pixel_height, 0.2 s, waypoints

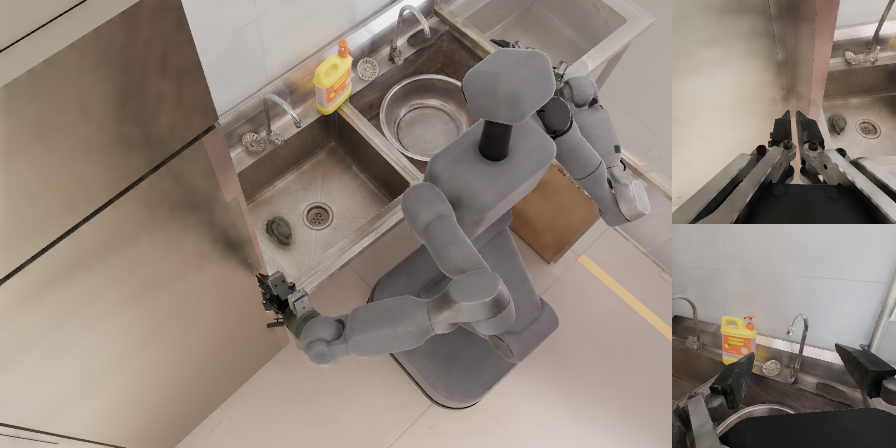R 451 1386 1195, -86 1 50, 49 -23 84, 87. L -195 1389 480, -57 48 66, 80 15 58, 8. Camera 1673, 0 91 41, 100 0 0

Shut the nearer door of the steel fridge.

R485052287500500500501 L264281321499499500541
